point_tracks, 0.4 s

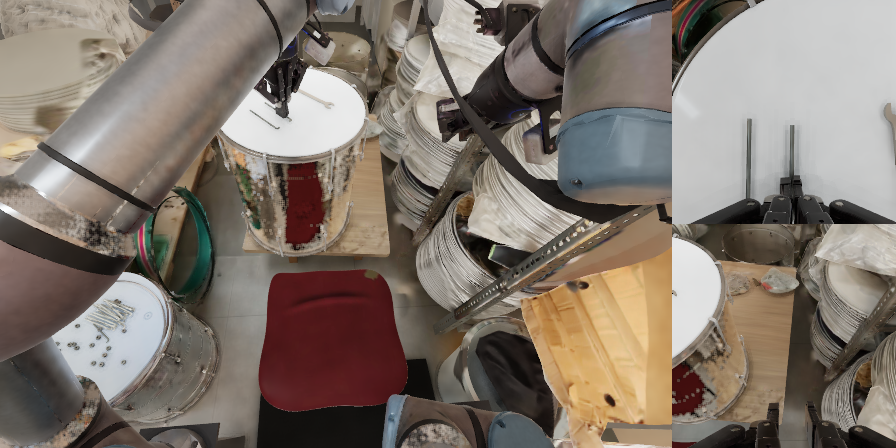R 200 -151 467, -7 8 99, 100 -4 7, 24. L -111 -237 579, -8 56 82, 66 -59 47, 3. Camera 771, 4 -57 -82
0: (503.7, 94.1, 0.347)
1: (443.3, 133.6, 0.465)
2: (468.8, 133.3, 0.468)
10: (277.0, 46.9, 0.481)
11: (286.6, 107.5, 0.585)
12: (278.3, 112.0, 0.574)

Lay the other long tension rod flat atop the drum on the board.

0: (503.6, 94.1, 0.347)
1: (443.2, 133.6, 0.465)
2: (468.9, 133.2, 0.468)
10: (277.5, 47.2, 0.481)
11: (289.8, 106.3, 0.588)
12: (276.1, 113.7, 0.570)
